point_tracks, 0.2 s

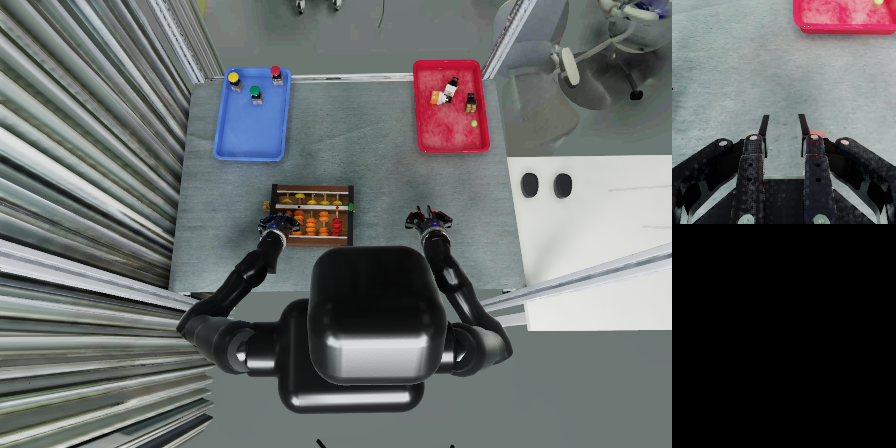R 268 -42 1190, 0 -51 86, 100 -2 -1, 29. L -166 -32 1257, 9 -49 87, -99 -9 5, 0. Camera 1247, -2 -30 -96
0: (431.5, 230.8, 1.087)
1: (415.4, 210.3, 1.191)
2: (431.4, 210.0, 1.190)
10: (276.6, 233.0, 1.153)
11: (281.6, 213.7, 1.257)
12: (287.7, 214.3, 1.256)

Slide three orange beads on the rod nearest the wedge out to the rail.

0: (431.5, 230.8, 1.087)
1: (415.3, 210.3, 1.191)
2: (431.5, 210.1, 1.190)
10: (277.0, 235.3, 1.155)
11: (282.1, 216.1, 1.259)
12: (288.2, 216.6, 1.258)
